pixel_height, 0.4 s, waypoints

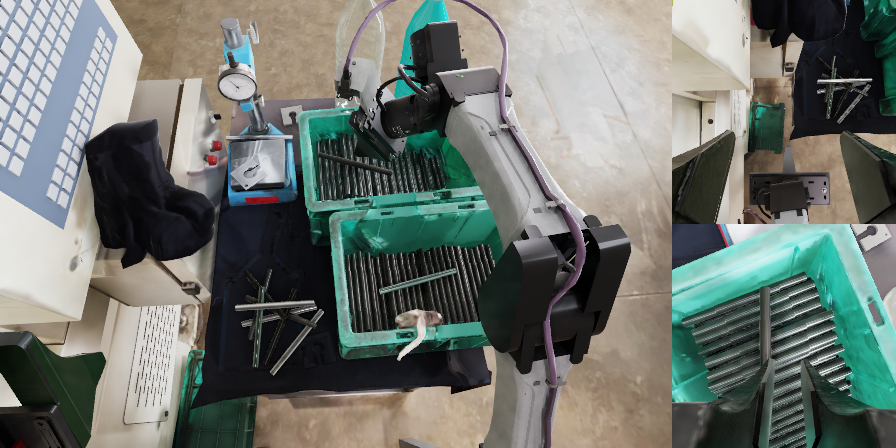R 43 546 416, -71 64 28, 31 -7 95, 21. L -246 336 36, -4 59 81, 100 0 4, 87. Camera 706, 0 90 44, 100 0 0

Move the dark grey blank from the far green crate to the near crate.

R357148159497496502499 L034364369
